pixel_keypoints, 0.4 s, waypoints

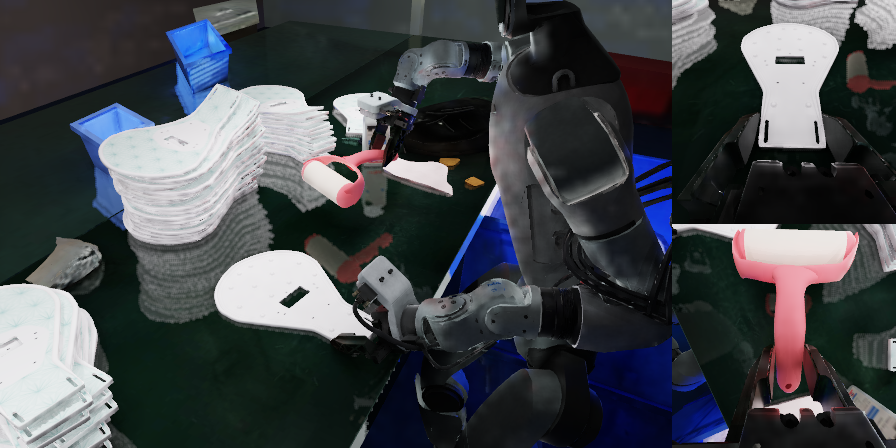R 81 -121 965, -37 91 22, -61 -41 67, 27. L 25 142 723, -66 15 73, 62 -43 65, 69. Camera 521, 0 -84 -54

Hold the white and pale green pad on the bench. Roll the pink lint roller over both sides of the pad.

R574304504554400510541390502 L584653497527639480507669516
